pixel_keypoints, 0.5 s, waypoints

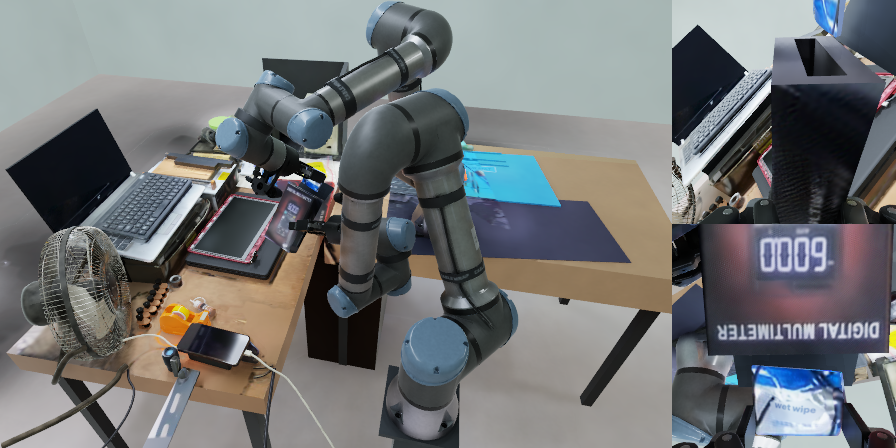R -60 -133 1166, 51 16 85, -74 -42 52, 65. L -104 7 1165, -84 -5 54, 53 15 84, 35. Camera 899, 0 -77 -64

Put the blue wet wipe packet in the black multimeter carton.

R448415495484440500465423494 L499508500465505493457502507
